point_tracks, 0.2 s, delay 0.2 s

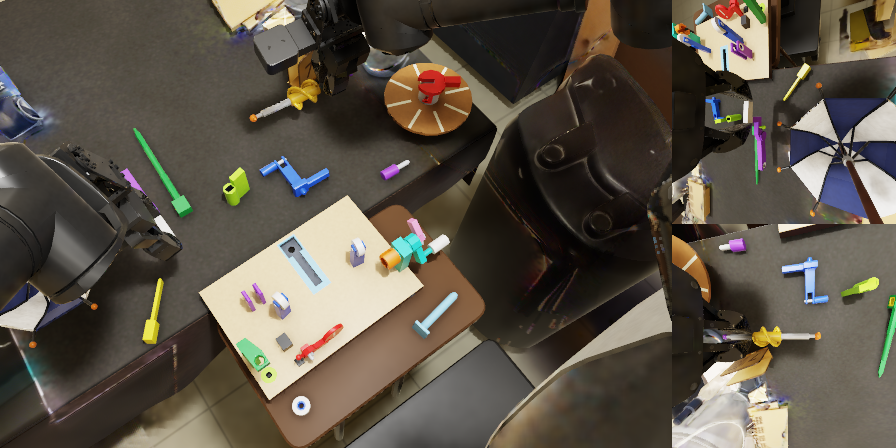R -17 -235 912, -15 19 97, -49 -87 9, 11. L -241 8 768, 13 18 98, -60 -77 22, 43. Camera 787, 0 -42 -91
0: (336.6, 47.6, 0.795)
1: (330.1, 91.4, 0.910)
2: (321.1, 75.9, 0.913)
10: (121.5, 213.0, 0.651)
11: (153.5, 212.9, 0.775)
12: (177.3, 247.3, 0.761)

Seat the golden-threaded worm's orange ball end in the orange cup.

0: (407.5, 0.7, 0.743)
1: (376.7, 63.8, 0.843)
2: (370.0, 53.8, 0.847)
10: (121.5, 213.0, 0.651)
11: (161.5, 224.5, 0.770)
12: (169.0, 235.4, 0.766)
